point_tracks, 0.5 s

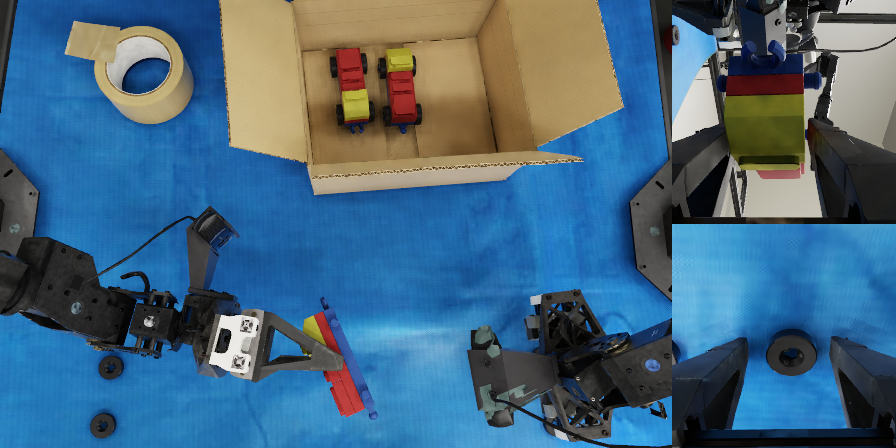R 249 164 654, 0 21 98, -12 -97 21, 41. L -10 125 512, 99 17 0, 3 -22 -98, 31. Camera 681, 2 -21 -98
0: (588.2, 364.5, 0.537)
1: (548.0, 386.8, 0.648)
2: (538.0, 334.5, 0.661)
10: (199.3, 335.2, 0.512)
11: (325.2, 357.3, 0.487)
12: (324.6, 356.0, 0.537)

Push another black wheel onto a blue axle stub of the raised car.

0: (593.9, 363.3, 0.536)
1: (550.8, 375.1, 0.649)
2: (544.8, 343.7, 0.657)
10: (196.9, 335.3, 0.515)
11: (322.0, 358.2, 0.497)
12: (321.6, 356.9, 0.532)
